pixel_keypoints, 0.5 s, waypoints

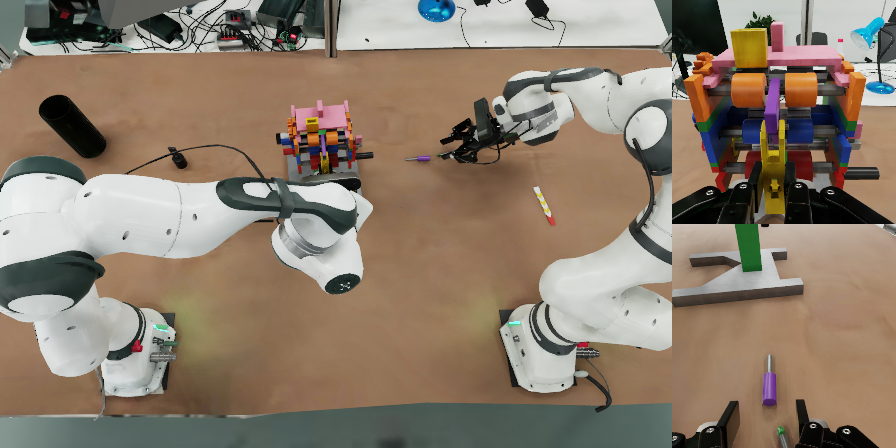R 333 -228 1303, -79 22 57, 3 -92 40, 50. L -26 -131 1031, -11 -72 69, 99 -10 5, 17. Camera 1172, 0 -39 -92

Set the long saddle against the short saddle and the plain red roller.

R647369500609403500607374500 L493464499493413499485414500
